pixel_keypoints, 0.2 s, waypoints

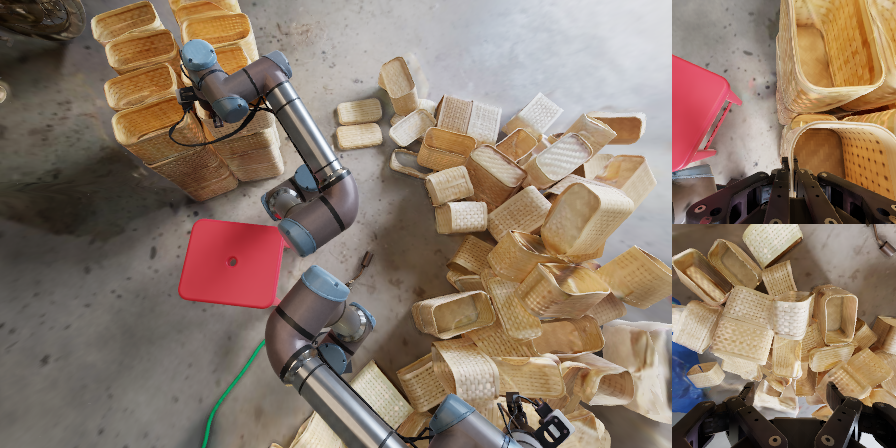R 429 459 737, 48 18 86, -11 -96 27, 87. L -389 -341 1053, -20 21 96, -28 -95 15, 5. Camera 1531, 0 -25 -97

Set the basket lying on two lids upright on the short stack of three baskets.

R685826500 L369316498376344498377350499
